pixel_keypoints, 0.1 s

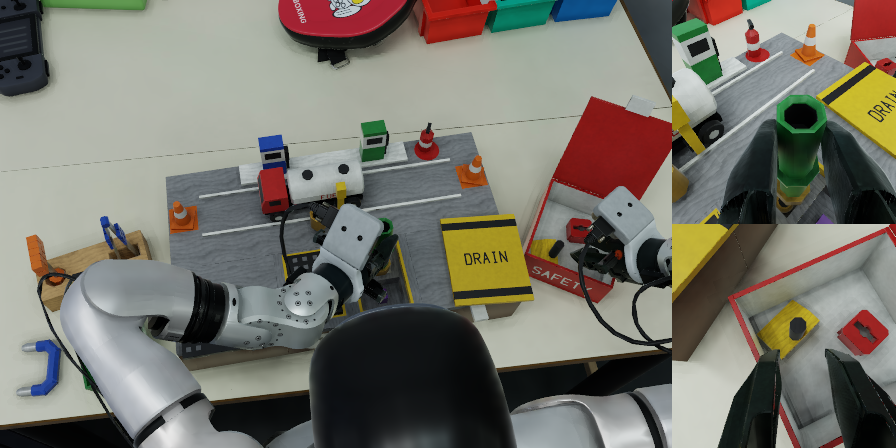R 331 33 850, -41 -8 91, 76 -57 30, 26. L 55 12 771, 55 -49 67, 81 51 -29, 22. Camera 849, 0 -47 -88

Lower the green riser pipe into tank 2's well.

R825554500734554499758521501 L490601510554526513533508508
